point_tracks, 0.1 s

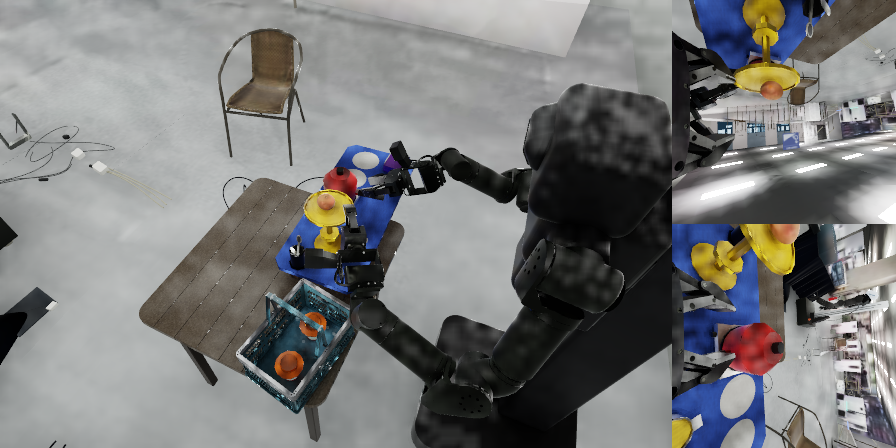R 107 -124 1335, -84 8 54, 38 -63 68, 56. L 30 -18 1088, -14 -65 74, 6 -76 -65, 67. Camera 1192, 0 -66 -75
0: (402.1, 181.6, 1.271)
1: (364.7, 193.3, 1.310)
2: (372.1, 180.2, 1.361)
10: (354.7, 248.6, 0.999)
11: (348.3, 204.7, 1.059)
12: (345.8, 229.5, 1.116)

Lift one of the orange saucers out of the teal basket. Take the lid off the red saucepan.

0: (395.9, 171.6, 1.262)
1: (359.7, 185.7, 1.307)
2: (367.4, 172.5, 1.357)
10: (347.8, 245.1, 0.978)
11: (342.8, 201.6, 1.043)
12: (339.7, 227.1, 1.096)
